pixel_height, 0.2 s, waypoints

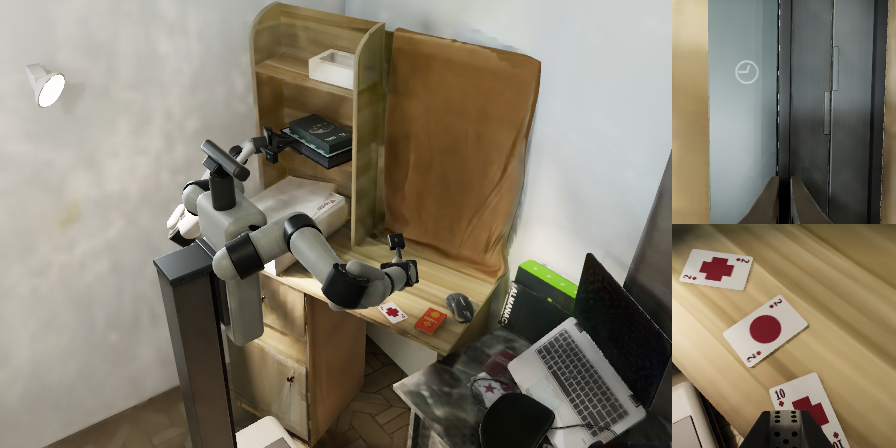R 161 1150 1429, -15 62 77, 98 1 19, 12. L -147 982 1935, 96 -1 29, 1 100 -1, 5. Camera 1335, 0 56 83, 100 0 0

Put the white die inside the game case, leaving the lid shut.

R383252215516500503496 L292139358498499505495
